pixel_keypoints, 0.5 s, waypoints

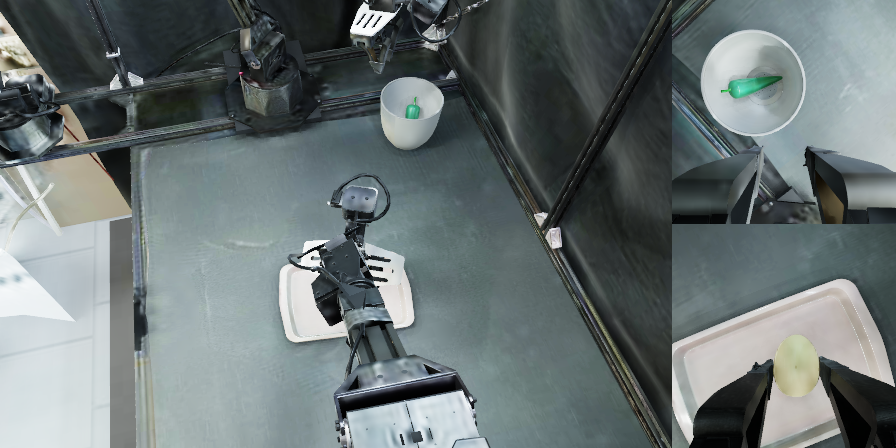R 33 75 891, 11 10 99, 98 16 -12, 32. L 85 -296 978, 19 62 76, -45 74 -49, 28. Camera 847, -1 -57 -82

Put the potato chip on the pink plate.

R506586505499582504526589505 L538165500540271499553245501
